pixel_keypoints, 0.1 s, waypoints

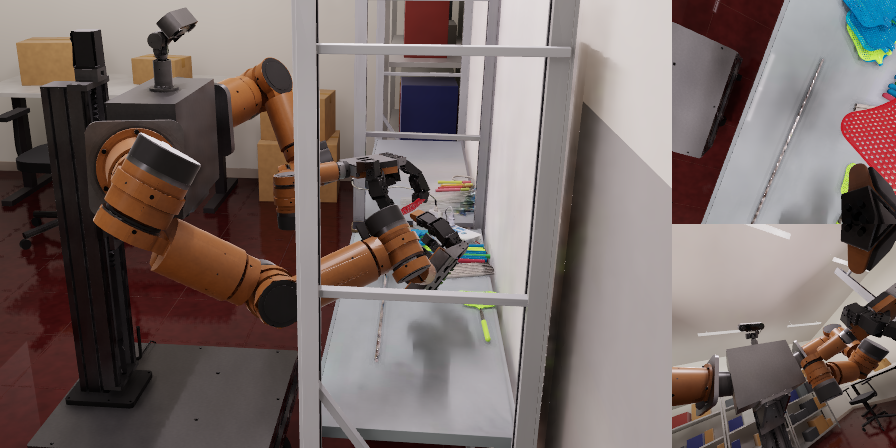R 182 12 1805, -51 -77 39, 15 -52 -84, 115, tips -96 -58 161, -151 -179 143, -128 -201 140, -37 -90 44, -19 -109 35. L 169 -46 2038, 29 95 6, 54 -22 81, 86, tips -91 64 157, -134 160 149, -103 174 151, -37 90 43, -18 109 35. Camera 851, 0 -94 -34

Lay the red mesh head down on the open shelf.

R606567500571528498583486502t501499500i500500500m500500500r499499498l499500499 L549405469577465458553476466t500500500i500500500m500500500r500500500l500500500
